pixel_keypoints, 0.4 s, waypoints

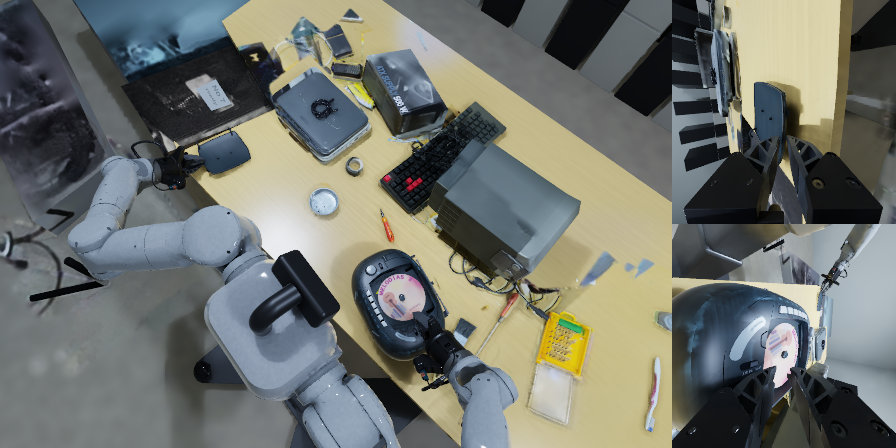R 198 224 1100, -41 -45 79, -28 -77 -58, 19. L -416 -192 1411, 60 -26 76, -46 67 59, 8. Camera 1262, 0 -37 -93

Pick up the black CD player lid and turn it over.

R626709459594664465591646459 L325418485361400471361393472
